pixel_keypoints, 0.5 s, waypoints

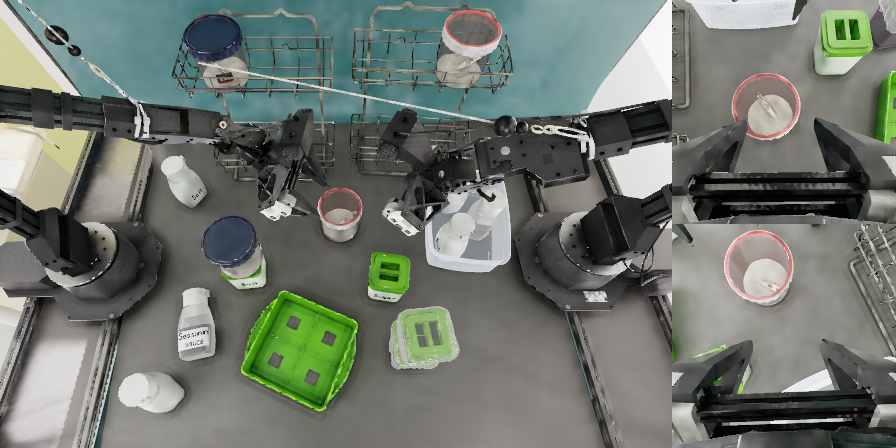R 106 -42 645, -43 18 88, 49 -78 40, 62. L -31 -48 656, 70 44 56, -19 87 -45, 63. Camera 701, -1 -45 -89

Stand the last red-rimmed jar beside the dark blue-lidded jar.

R581458534527507527549452528 L416406553464487547475428548
